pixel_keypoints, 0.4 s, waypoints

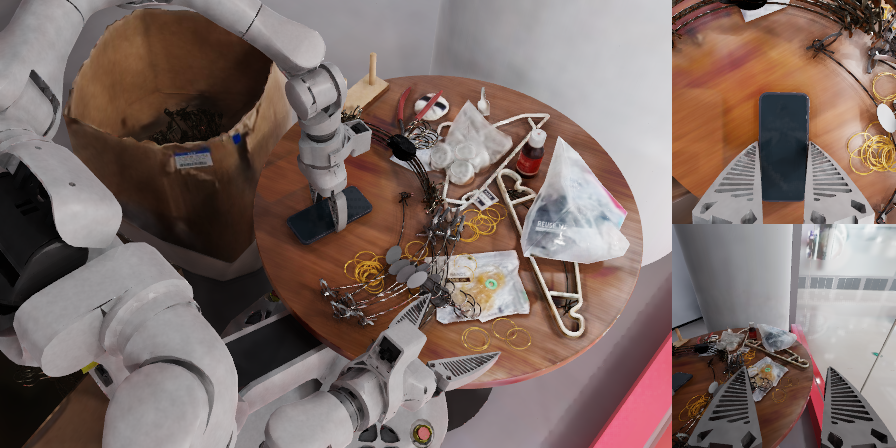R 180 154 994, 69 -30 66, 68 57 -46, 119. L -14 -24 1362, 4 57 82, 56 67 -50, 72. Camera 1104, 0 -59 -80

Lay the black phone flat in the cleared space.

R571709500588613499658701501 L491427502502497508487469496
